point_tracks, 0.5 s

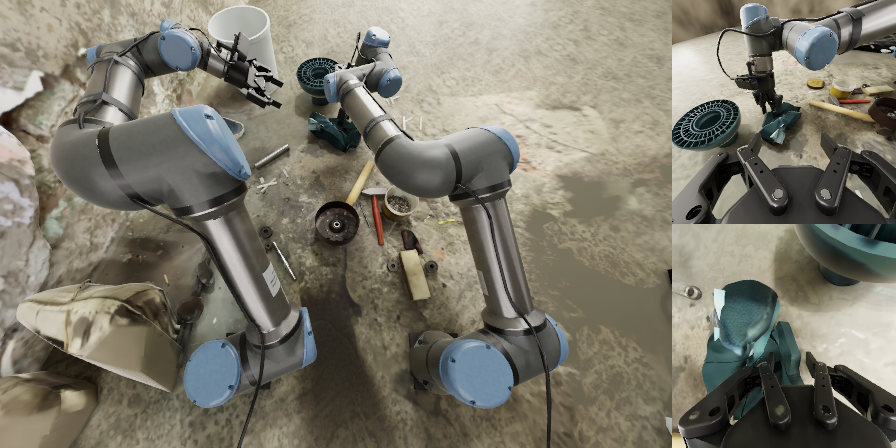R 31 -416 980, -30 41 86, 49 -71 51, 51. L -172 -411 783, 82 20 53, 3 92 -39, 88. Camera 769, 0 -40 -92
0: (354.8, 94.1, 0.877)
1: (339.5, 124.6, 0.962)
2: (347.9, 115.9, 0.999)
10: (244.0, 76.0, 0.719)
11: (281.4, 107.9, 0.762)
12: (283.2, 83.9, 0.804)

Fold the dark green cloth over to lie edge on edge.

0: (354.2, 95.7, 0.882)
1: (339.0, 125.9, 0.967)
2: (347.4, 117.2, 1.004)
10: (244.0, 76.0, 0.719)
11: (281.4, 107.9, 0.762)
12: (283.2, 84.0, 0.804)
